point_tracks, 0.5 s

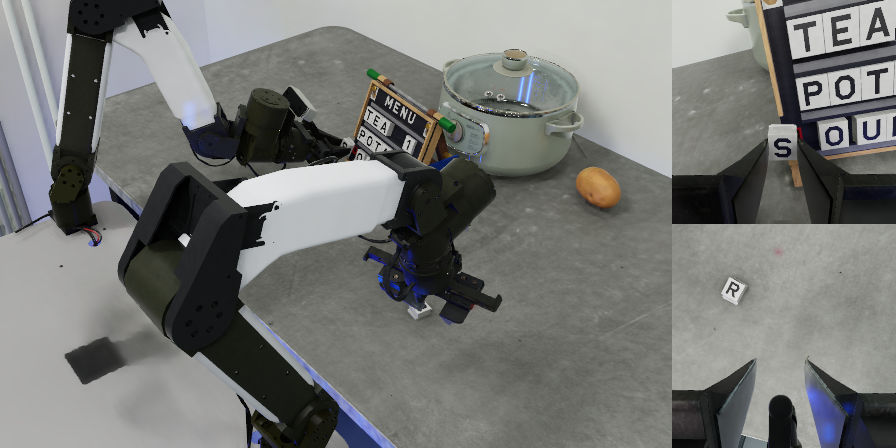R 122 108 902, 19 58 79, 82 35 -45, 37. L 9 -132 1263, 79 -4 61, 48 66 -58, 22. Camera 736, 0 -79 -61
0: (425.5, 258.6, 0.807)
1: (414.7, 302.3, 0.915)
2: (455.9, 321.1, 0.889)
10: (282.7, 145.8, 1.190)
11: (347.0, 154.6, 1.251)
12: (335.3, 140.2, 1.275)

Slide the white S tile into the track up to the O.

0: (425.6, 258.6, 0.807)
1: (414.7, 302.4, 0.915)
2: (455.9, 321.2, 0.889)
10: (285.7, 145.3, 1.192)
11: (349.7, 154.6, 1.253)
12: (338.7, 140.7, 1.276)
